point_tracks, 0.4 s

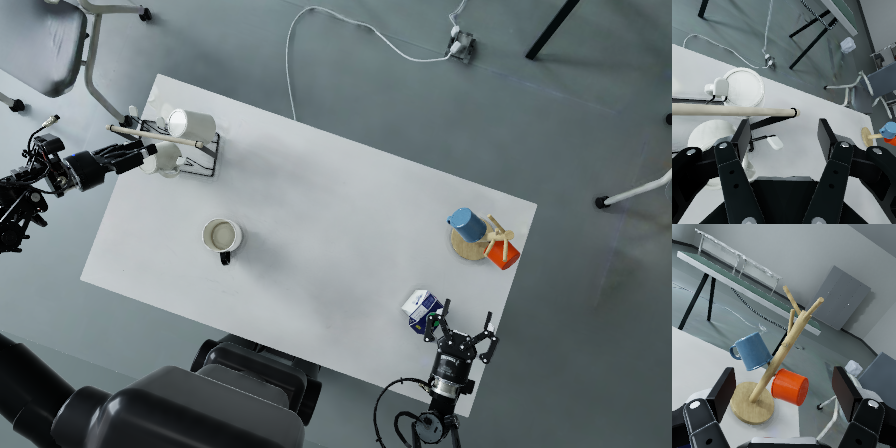R 286 174 956, 31 -94 13, 85 22 -49, 87. L -420 -172 990, 70 -46 55, 70 26 -66, 69. Camera 1208, 0 -6 -100
0: (453.6, 359.6, 0.940)
1: (445.2, 297.5, 0.982)
2: (494.8, 312.7, 0.929)
10: (93.2, 167.6, 0.923)
11: (155.6, 149.6, 0.960)
12: (138.8, 143.6, 1.019)

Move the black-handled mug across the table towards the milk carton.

0: (404.2, 378.1, 0.974)
1: (407.0, 317.1, 1.008)
2: (451.1, 340.9, 0.981)
10: (123.9, 194.2, 0.933)
11: (182.6, 193.9, 1.015)
12: (163.0, 176.9, 1.042)
